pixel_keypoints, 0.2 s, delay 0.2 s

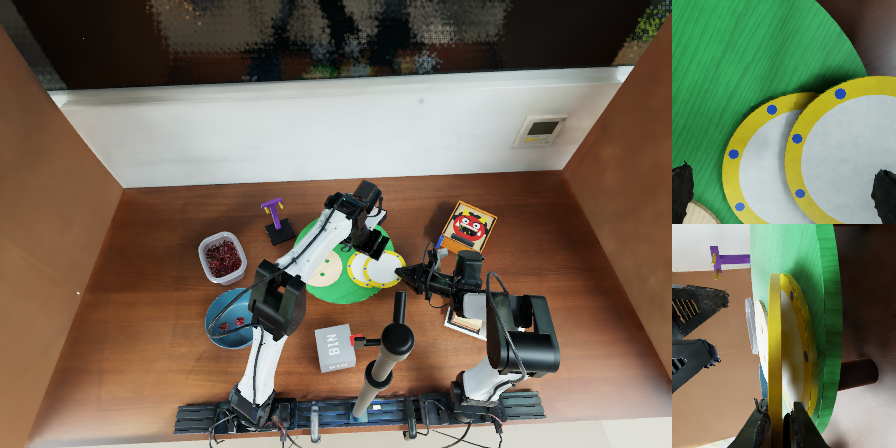R 175 133 988, -86 -19 48, 26 65 72, 5. L 81 65 995, 26 40 88, 84 35 -41, 90. Camera 1012, -2 -55 -83

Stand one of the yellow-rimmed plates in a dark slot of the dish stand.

R609588496565568500565573494 L520510500546546502513525498
